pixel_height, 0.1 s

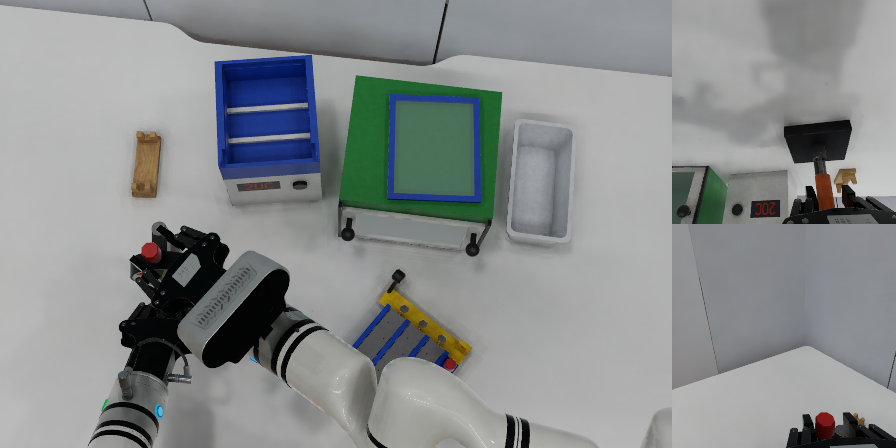R -177 805 238, -72 41 56, 61 0 79, 32. L -186 944 216, 8 59 80, -100 1 9, 29. Camera 1025, 0 95 32, 100 0 0

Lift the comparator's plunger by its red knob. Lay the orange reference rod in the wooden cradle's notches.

R152252219500500501501 L176290077500501502501
